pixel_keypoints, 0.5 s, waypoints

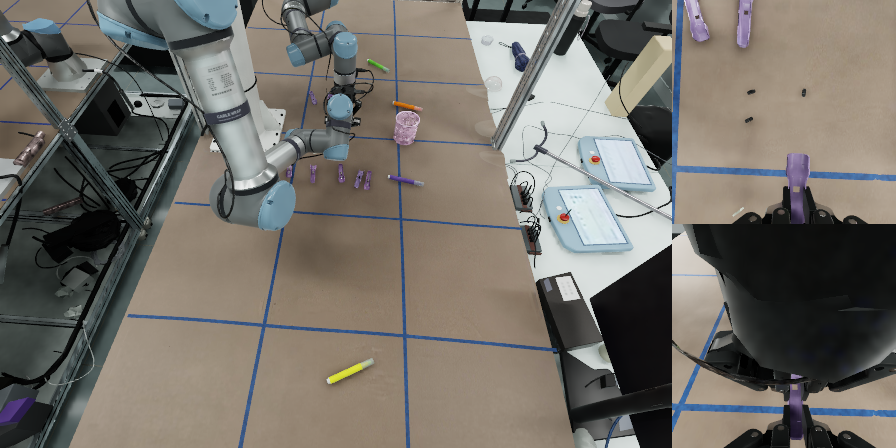R 27 -382 1378, 5 -10 99, 100 7 -4, 15. L 30 -406 1399, 0 56 83, 100 7 -4, 16. Camera 1005, 1 -56 -83

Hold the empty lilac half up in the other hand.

R506343500505352499510352500 L508305498513344498501344498
